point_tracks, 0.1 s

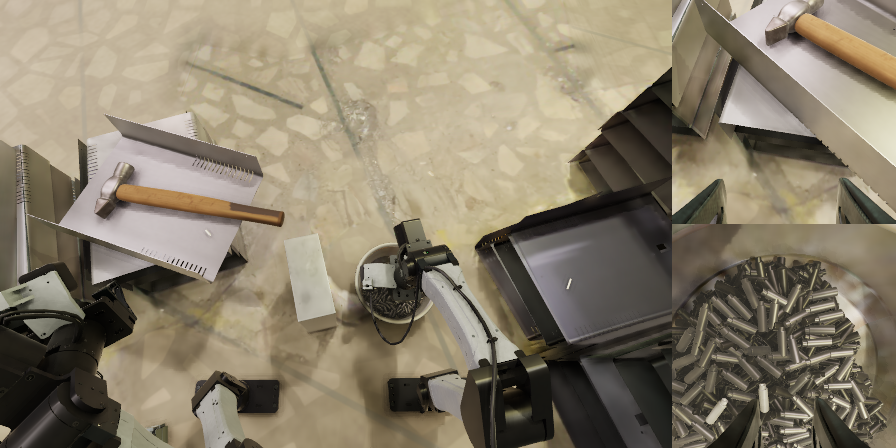R 142 149 816, -16 33 93, -3 -94 33, 27. L -366 113 496, -39 -39 83, 87 -46 19, 55. Camera 881, -1 -40 -92
0: (410.8, 274.6, 0.705)
1: (393.6, 293.1, 0.808)
2: (392.0, 274.2, 0.824)
10: (73.4, 355.2, 0.396)
11: (120.1, 285.8, 0.503)
12: (70.6, 310.4, 0.489)

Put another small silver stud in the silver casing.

0: (411.1, 275.4, 0.707)
1: (393.2, 294.4, 0.810)
2: (391.4, 275.5, 0.826)
10: (73.2, 355.3, 0.396)
11: (120.5, 285.6, 0.503)
12: (70.3, 310.5, 0.489)
